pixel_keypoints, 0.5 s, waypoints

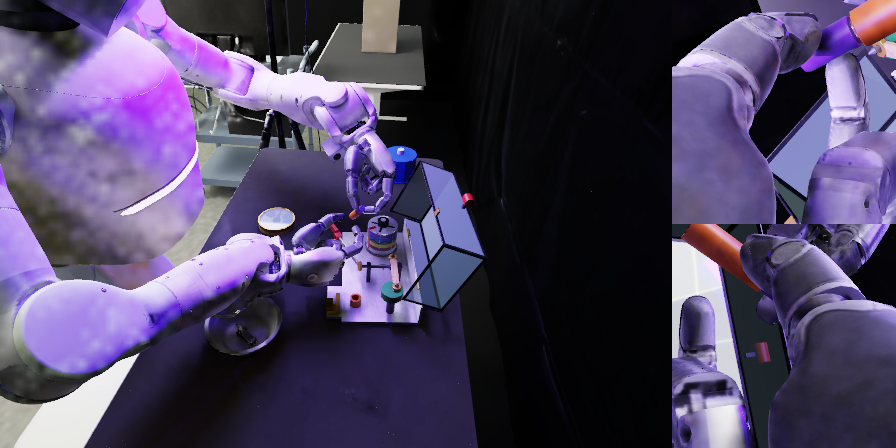R 23 0 817, 48 -66 59, -73 -67 -15, 26, tips -48 -74 194, -45 -110 199, -27 -77 97, -7 -80 92, 12 -87 82. L 50 -30 794, -36 91 -20, 86 41 30, 9, tips -43 82 186, -42 105 191, -27 81 97, -7 82 90, 12 88 79. Camera 653, 0 -78 -63

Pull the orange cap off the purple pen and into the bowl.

R491545526529498524510474526t500499500i500501500 L546397500530481498521474501t500500500
